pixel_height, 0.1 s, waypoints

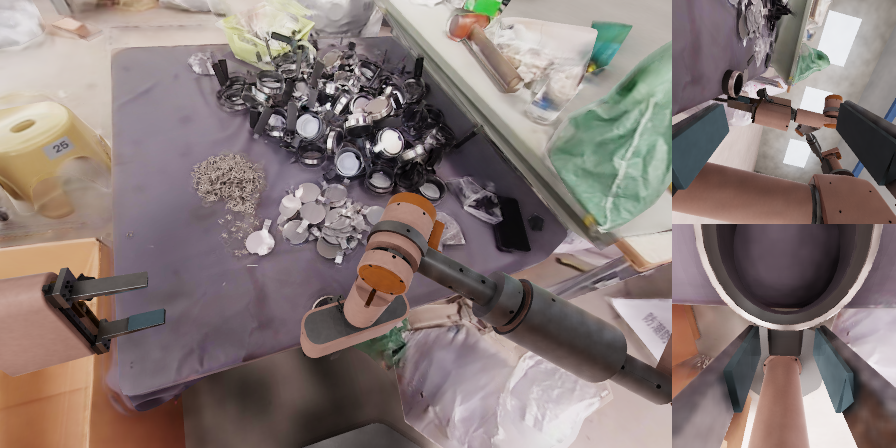R 78 550 115, -1 100 -1, 94 1 33, 36. L -196 418 131, 95 7 31, -1 -97 25, 76. Camera 575, 11 83 54, 99 -13 0

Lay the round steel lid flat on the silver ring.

R345335050501499500517 L146301157500500500499
